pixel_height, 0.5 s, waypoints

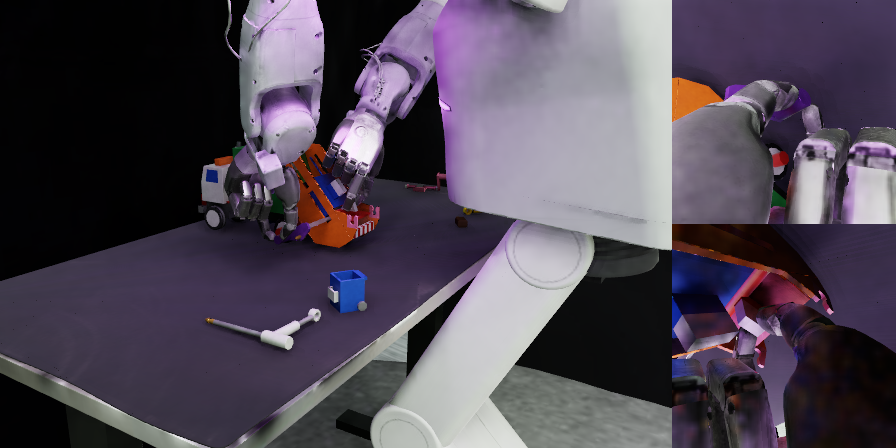R 29 260 1088, -17 98 11, 58 1 81, 7, tips -35 -87 194, -32 -100 192, -18 -75 99, 1 -78 91, 19 -87 80. L -95 292 997, 23 97 -9, -82 25 51, 12, tips -39 85 193, -39 105 193, -17 75 101, 3 76 93, 21 82 84. Camera 338, 0 26 97, 100 0 0

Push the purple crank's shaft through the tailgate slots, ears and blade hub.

R352206078500500500493t500500500i500500500 L282236047500500500488
